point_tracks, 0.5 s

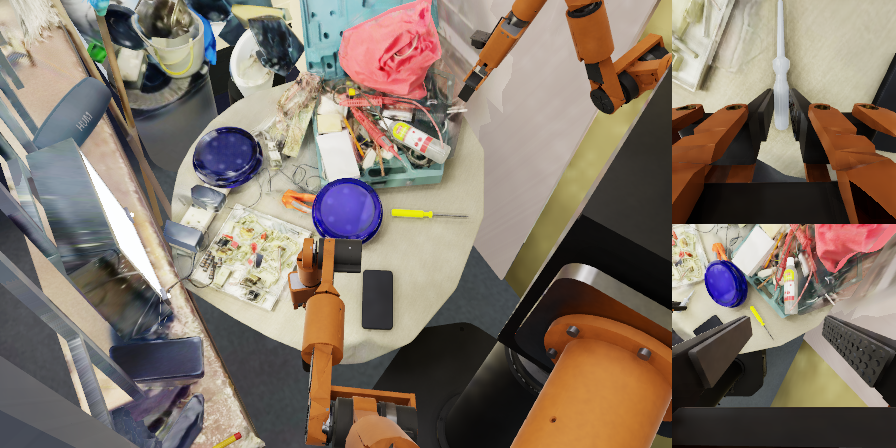R 273 -275 1167, -19 38 90, 59 -69 42, 73. L -50 180 1276, -1 41 91, 99 -14 8, 16. Camera 1202, 0 -52 -86
0: (499.7, 46.6, 1.059)
1: (461.3, 100.1, 1.148)
2: (484.2, 72.8, 1.187)
10: (311.5, 290.0, 1.166)
11: (321.2, 305.5, 1.277)
12: (304.6, 308.0, 1.274)

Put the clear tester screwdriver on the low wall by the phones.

0: (499.8, 46.7, 1.059)
1: (461.3, 100.2, 1.148)
2: (484.2, 72.9, 1.187)
10: (310.7, 287.1, 1.151)
11: (319.4, 303.2, 1.262)
12: (304.9, 305.4, 1.260)
